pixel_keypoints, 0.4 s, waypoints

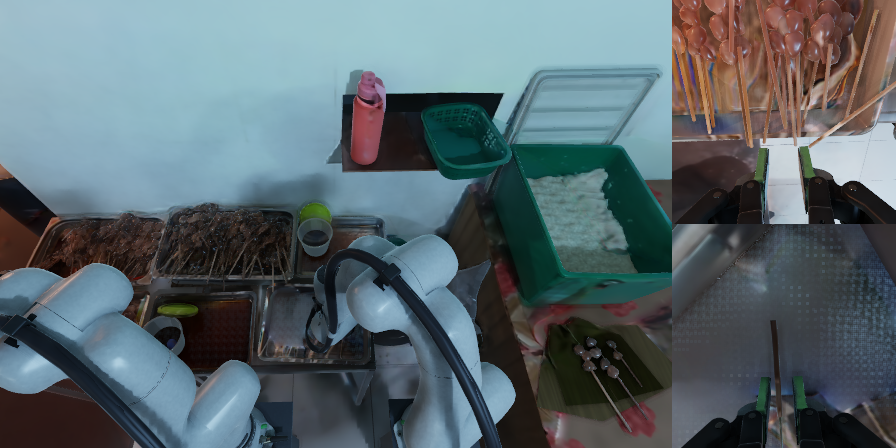R -19 331 1284, 0 56 83, 77 52 -36, 22. L -799 364 1113, 0 67 74, 100 -3 2, 29. Camera 1277, 0 -56 -83

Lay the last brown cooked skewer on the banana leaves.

R493620508489633509500646506 L216650486245678485232678486
